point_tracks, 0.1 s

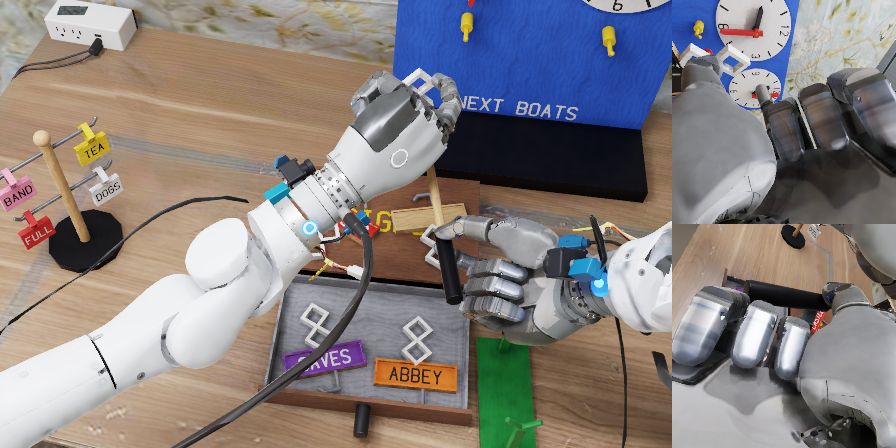R 106 14 778, -89 -31 34, -5 -66 -75, 12, tips -39 -149 230, -39 -171 232, -15 -140 134, 6 -140 130, 26 -146 123. L 86 -143 859, 10 -68 73, 68 -48 -55, 41, tips -44 146 226, -45 199 227, -16 156 126, 5 157 121, 24 162 112. Camera 883, 0 -60 -80
0: (560.6, 278.3, 0.738)
1: (441.5, 248.6, 0.790)
2: (443.1, 227.8, 0.766)
3: (-0.039, -0.149, 0.230)
4: (-0.039, -0.171, 0.232)
5: (-0.015, -0.140, 0.134)
6: (0.006, -0.140, 0.130)
7: (0.026, -0.146, 0.123)
10: (410.5, 162.2, 0.772)
11: (434.9, 78.5, 0.842)
12: (394.0, 110.1, 0.876)
13: (-0.044, 0.146, 0.226)
14: (-0.045, 0.199, 0.227)
15: (-0.016, 0.156, 0.126)
16: (0.005, 0.157, 0.121)
17: (0.024, 0.162, 0.112)

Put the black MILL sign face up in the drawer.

0: (560.6, 278.5, 0.738)
1: (441.8, 244.9, 0.786)
2: (442.8, 232.0, 0.770)
3: (-0.039, -0.148, 0.231)
10: (414.6, 158.6, 0.784)
11: (437.9, 76.0, 0.854)
12: (397.9, 106.2, 0.887)
